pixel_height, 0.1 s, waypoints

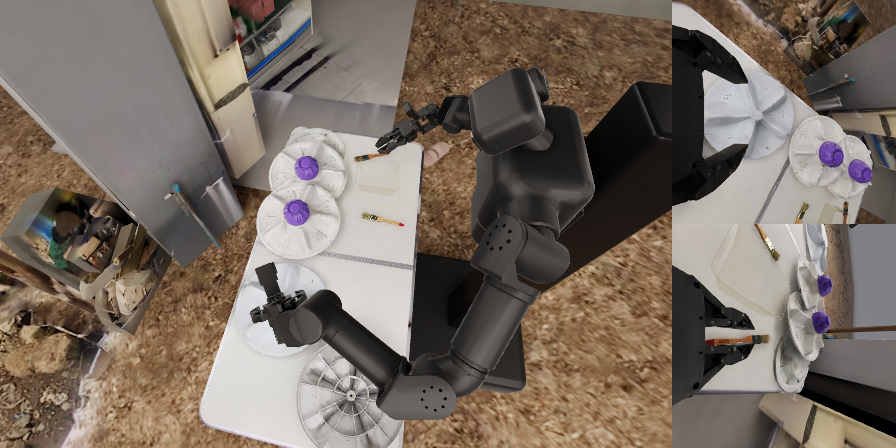R 182 1067 1007, -80 56 -19, -22 0 97, 27. L -165 962 311, -21 87 45, 92 1 40, 106. Camera 1127, 0 86 51, 100 0 0

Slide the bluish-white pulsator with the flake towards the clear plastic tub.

R380144100501500499523 L279299120497500497495
